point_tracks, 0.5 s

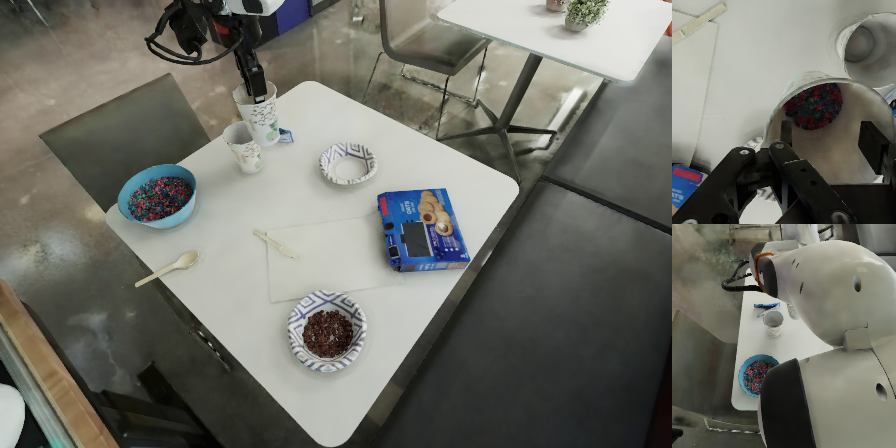R -161 -255 669, 4 58 81, -42 -73 54, 54. Camera 650, -1 -57 -82
0: (240.3, 36.0, 0.572)
1: (261.8, 107.8, 0.649)
2: (251.2, 88.7, 0.689)

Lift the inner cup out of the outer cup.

0: (263.8, 75.2, 0.610)
1: (275.4, 139.5, 0.687)
2: (273.4, 117.0, 0.729)
